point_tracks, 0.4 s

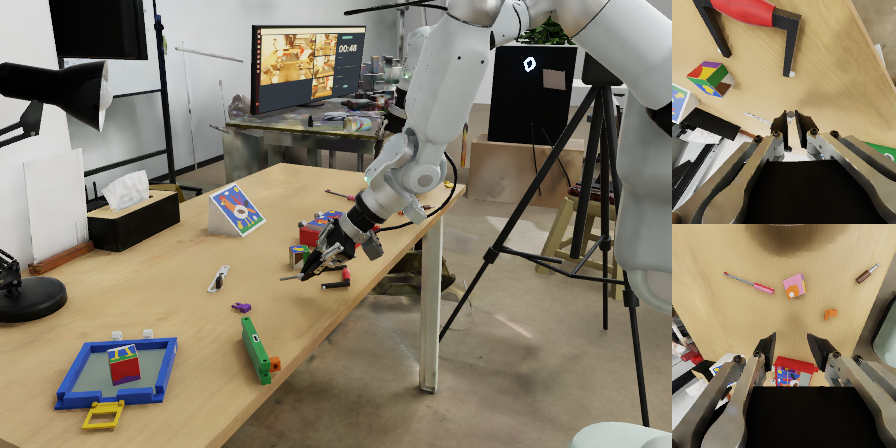R 126 -165 1491, -30 88 36, 85 42 -31, 46. L -58 93 1060, -66 66 36, 23 64 -74, 11. Camera 484, 0 -94 -33
0: (399.9, 117.2, 1.448)
1: (373.1, 155.9, 1.502)
2: (395.5, 165.7, 1.481)
10: (348.0, 231.9, 1.016)
11: (306.5, 279.9, 1.048)
12: (303.4, 268.3, 1.071)

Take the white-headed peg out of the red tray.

0: (399.8, 117.1, 1.448)
1: (373.0, 155.9, 1.502)
2: (395.5, 165.7, 1.481)
10: (346.3, 237.4, 1.012)
11: (303.4, 283.7, 1.045)
12: (302.1, 276.6, 1.061)
